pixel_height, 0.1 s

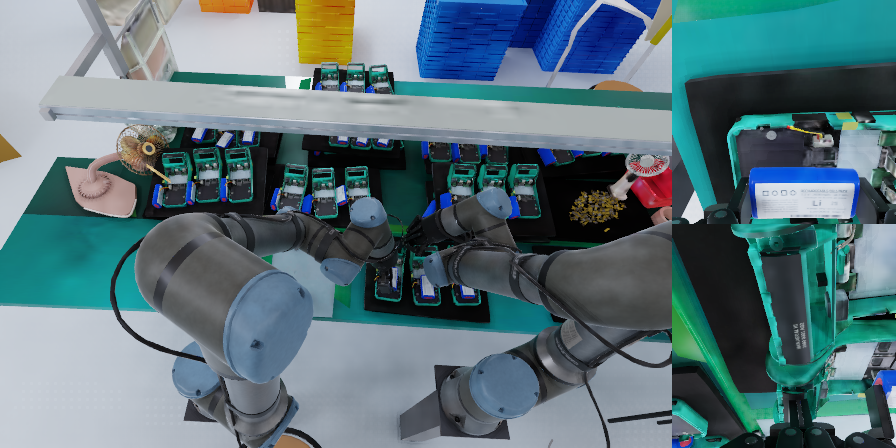R 211 919 541, -56 82 10, -17 0 -99, 0. L 178 948 447, 29 96 -5, 16 0 99, 68. Camera 1005, 2 83 55, 100 -3 0

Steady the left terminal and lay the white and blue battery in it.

R401244086500500500500 L390279050500500500467
